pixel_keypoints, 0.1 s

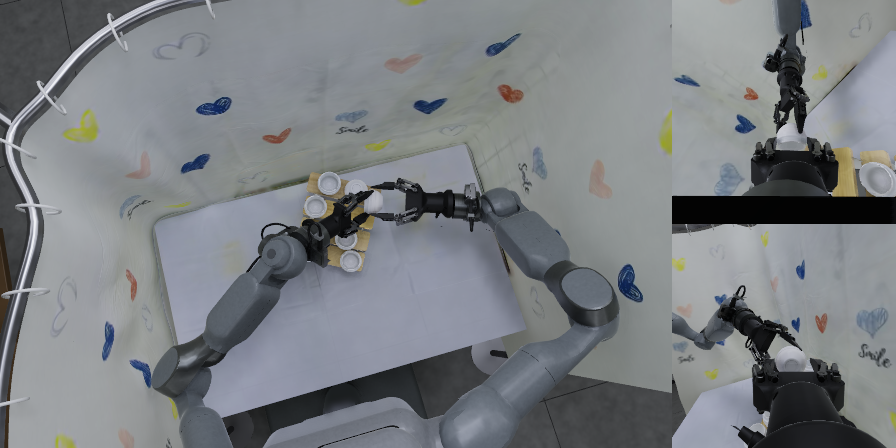R 93 -57 1333, -100 -4 7, 6 -94 33, 72. L 84 -53 1334, 72 -44 54, 0 77 64, 61. Camera 1587, 0 -19 -98

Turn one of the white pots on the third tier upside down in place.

R584469501535491502536443500 L499499500533484497534450503
